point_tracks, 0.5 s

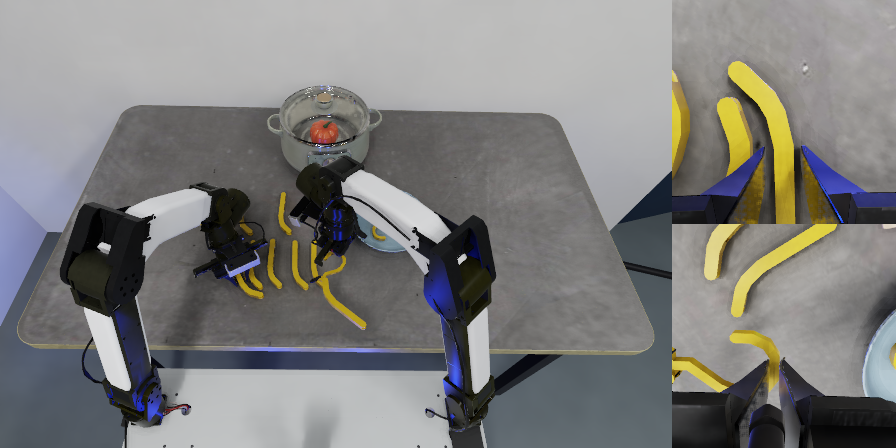R 8 60 863, 0 58 82, 51 -70 50, 6. L -219 127 928, 11 75 66, -87 40 -31, 20. Camera 852, 2 -57 -82
0: (339.8, 218.9, 0.765)
1: (336.6, 256.5, 0.857)
2: (342.6, 247.6, 0.869)
10: (225.2, 242.0, 0.849)
11: (232.2, 283.3, 0.922)
12: (248.5, 275.7, 0.934)

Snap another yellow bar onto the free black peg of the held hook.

0: (339.8, 219.0, 0.765)
1: (337.3, 255.5, 0.858)
2: (342.0, 248.6, 0.868)
10: (225.3, 242.0, 0.850)
11: (236.3, 281.4, 0.925)
12: (244.5, 277.6, 0.931)
